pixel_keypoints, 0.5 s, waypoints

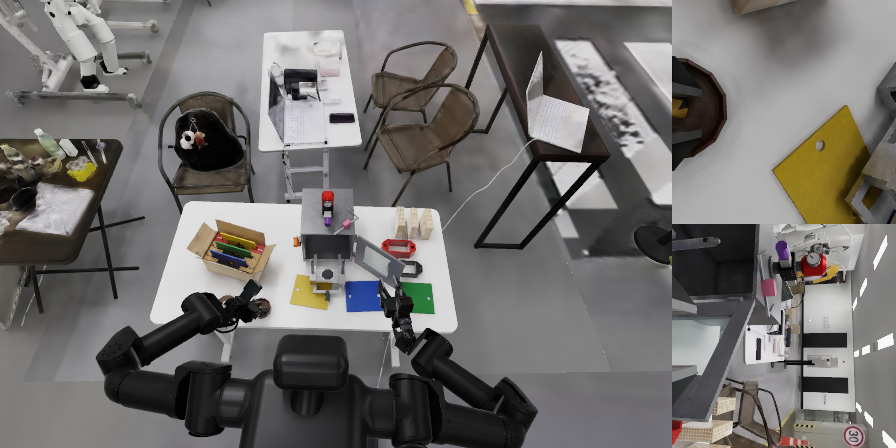R 180 199 1258, -18 -75 63, 98 -14 11, 39. L -290 322 1403, 38 12 92, 73 57 -38, 25. Camera 1380, 2 -55 -83

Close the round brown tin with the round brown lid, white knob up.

R561632500542587500561583501 L397628469422624474411611474
